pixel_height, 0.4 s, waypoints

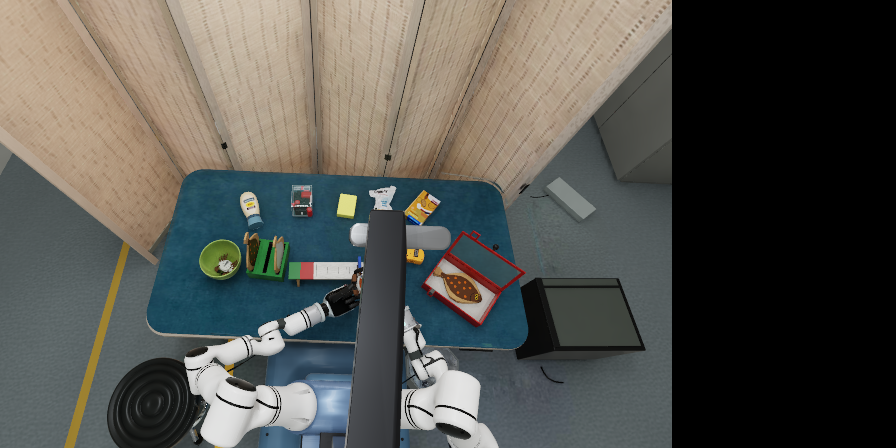R 88 1081 337, -95 29 7, -8 -45 89, 64, tips -32 62 139, -36 140 137, -30 80 72, -46 84 67, -64 89 60. L 83 1089 341, 39 -76 53, 63 63 44, 42, tips 35 72 136, 39 129 134, 32 81 72, 49 85 65, 66 90 57. Camera 1297, 1 89 45, 100 -2 0

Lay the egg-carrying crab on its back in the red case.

R359284216500500500473m500500500 L357284209500500500518t500500500i500500500m500500500
